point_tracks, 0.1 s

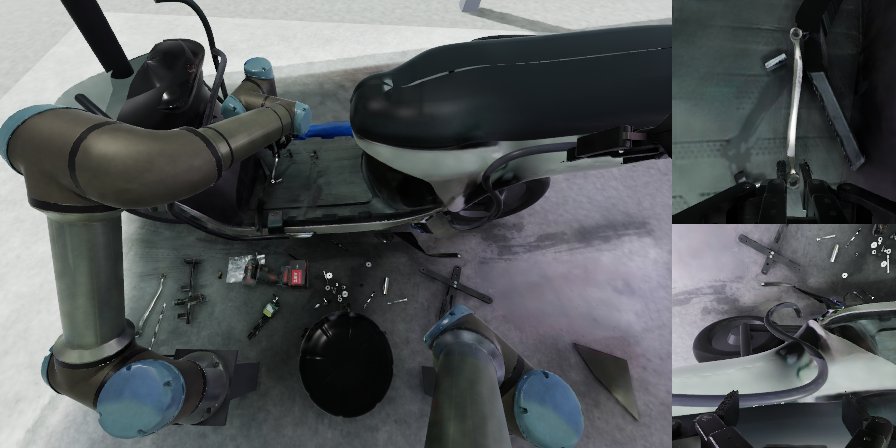R 427 -112 430, 2 -3 100, -100 -2 2, 88. L -221 -264 968, -5 49 87, -100 -1 -5, 13. Camera 1131, -1 -45 -89
0: (694.8, 132.4, 0.310)
1: (629.5, 156.7, 0.428)
2: (562.8, 155.5, 0.431)
10: (270.9, 126.3, 0.863)
11: (271.8, 152.6, 0.967)
12: (280.9, 152.9, 0.968)

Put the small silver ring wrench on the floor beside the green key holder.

10: (273.0, 122.7, 0.836)
11: (275.7, 150.1, 0.940)
12: (281.3, 150.2, 0.941)
